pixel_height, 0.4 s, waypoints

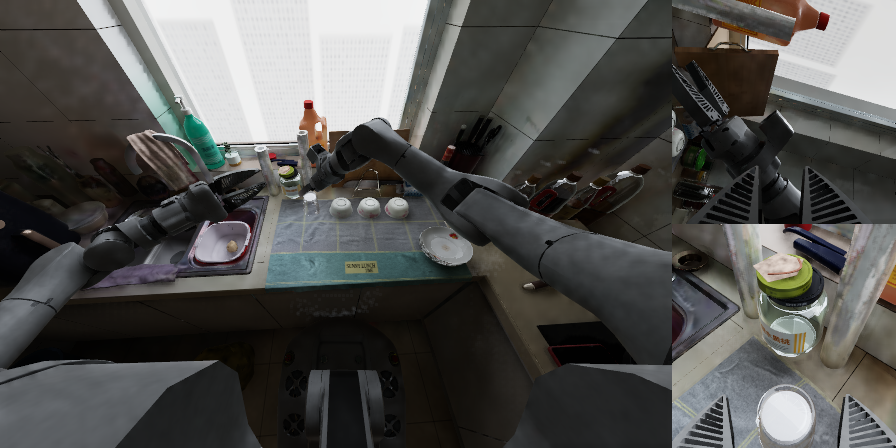R -105 514 618, -45 76 46, 72 0 70, 91. L -217 331 443, 76 -5 64, -20 -96 17, 33. Base. Head 0 50. Camera 650, 0 77 64, 100 0 0

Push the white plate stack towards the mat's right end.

R329186207515500513502 L258178319500500500501 B500500499
